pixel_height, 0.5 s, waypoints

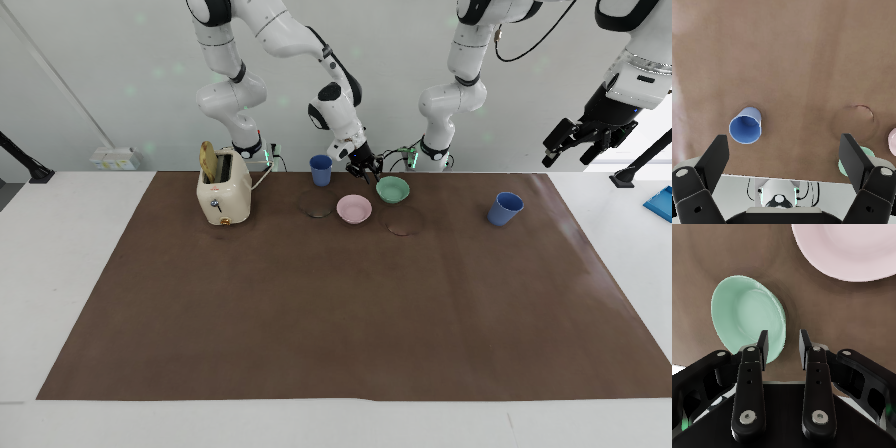R 136 717 715, 45 89 -8, -87 46 17, 33. L 493 412 460, -3 100 -4, -99 -3 -12, 88. Camera 790, 1 81 59, 100 -1 0

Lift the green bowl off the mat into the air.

R373179074500500499499
